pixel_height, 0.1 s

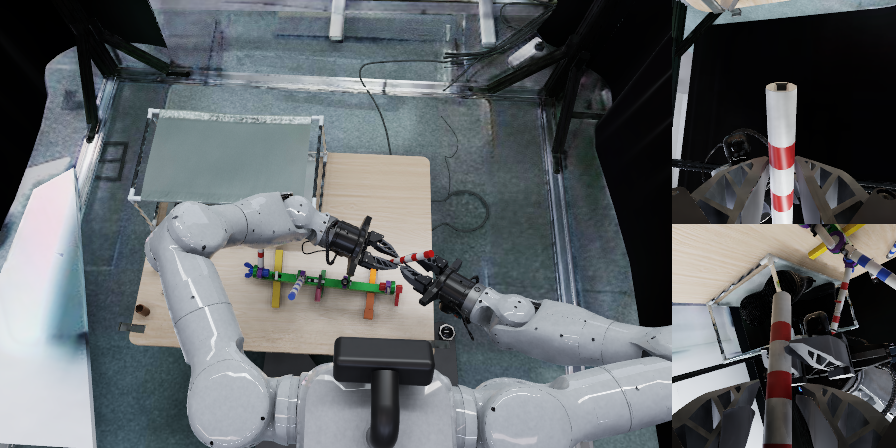R 163 1060 352, -75 28 59, -66 -31 -69, 31. L 136 1088 362, 91 29 -30, 30 4 95, 16. Camera 1304, 0 92 38, 100 0 0

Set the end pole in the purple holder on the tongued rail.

R409260245500500500498 L395261217500500500484
